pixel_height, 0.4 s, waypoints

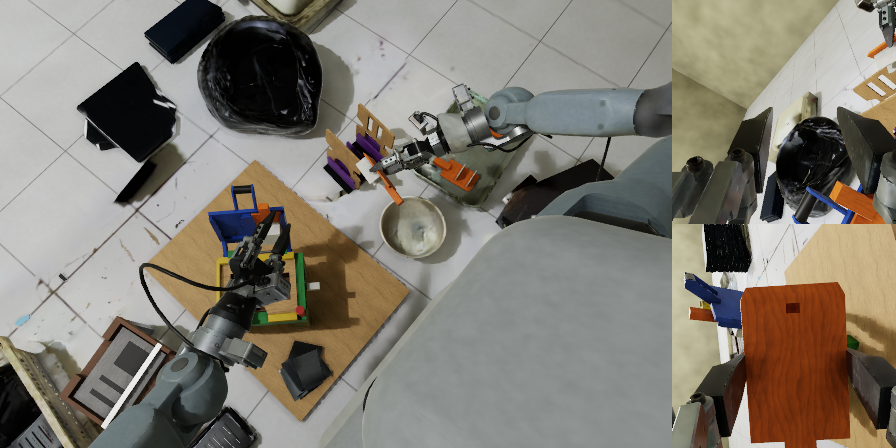R 91 904 421, -87 42 -26, 36 90 24, 62. L -97 742 248, 37 12 92, 50 81 -31, 42. Camera 1200, 0 95 31, 100 0 0

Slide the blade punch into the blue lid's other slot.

R330191367462507526459 L294243425518532531500
